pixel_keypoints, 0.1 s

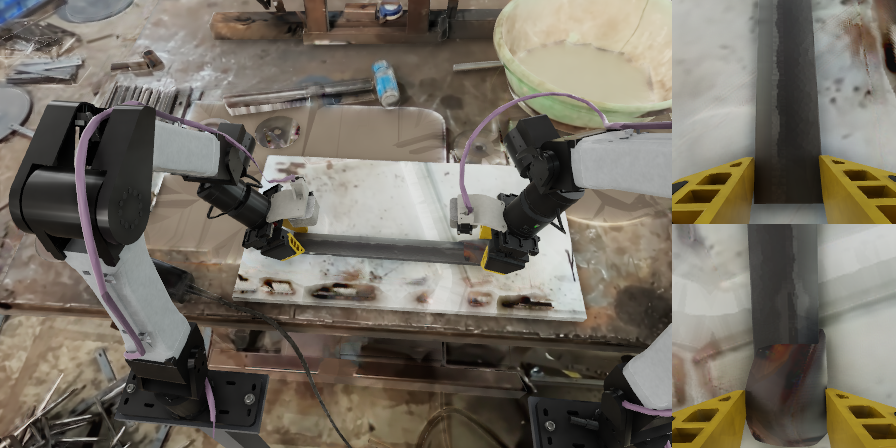R 244 41 763, -28 51 81, 12 -82 56, 45. L -63 26 810, 67 48 57, -11 82 -56, 37. Camera 703, -7 -57 -82

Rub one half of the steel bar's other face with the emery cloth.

R676482516636551529634535496 L409470500463530513464515487
